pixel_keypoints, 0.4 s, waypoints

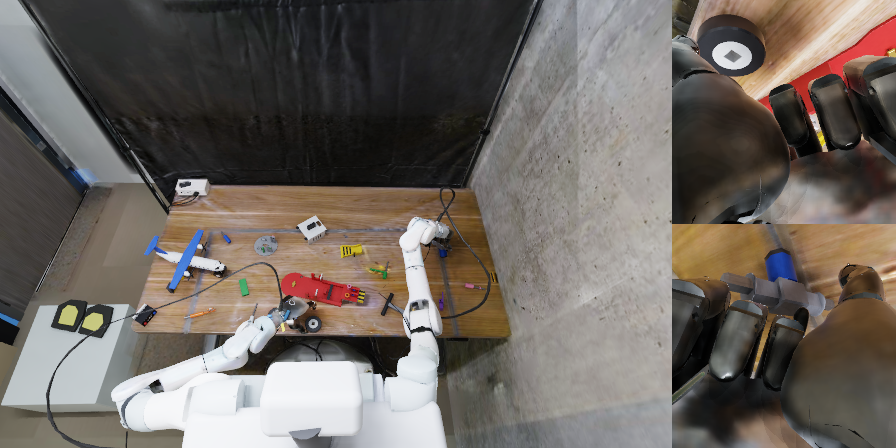R 405 80 1498, 0 65 76, -89 35 -30, 42, tips -30 -136 240, -29 -189 242, -7 -144 142, 13 -146 138, 32 -150 128. L -108 364 1343, 24 59 78, 24 -81 54, 82, tips -44 123 234, -45 220 234, -12 152 144, 5 158 133, 24 162 123. Camera 1373, 2 -55 -83

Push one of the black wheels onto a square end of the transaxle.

R602495507604519505590528505 L462624500476622502468666498t500500500i500499500m500500500
